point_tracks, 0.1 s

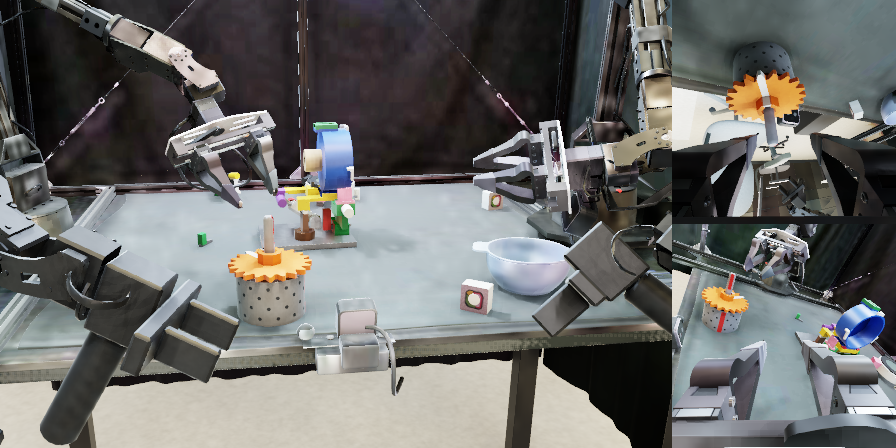R 200 -70 856, -95 11 31, 16 -65 74, 31. L -108 -40 860, 50 84 -20, 78 -34 53, 45. Camera 369, 0 -95 -30
0: (585.3, 157.3, 0.820)
1: (488.6, 182.4, 0.837)
2: (488.1, 159.3, 0.875)
10: (212.2, 119.8, 0.884)
11: (274.5, 186.0, 0.877)
12: (232.8, 201.4, 0.843)

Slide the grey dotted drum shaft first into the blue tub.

0: (586.0, 155.6, 0.819)
1: (489.2, 180.1, 0.835)
2: (488.5, 157.6, 0.873)
10: (212.6, 123.8, 0.876)
11: (272.8, 192.8, 0.868)
12: (231.5, 205.4, 0.831)
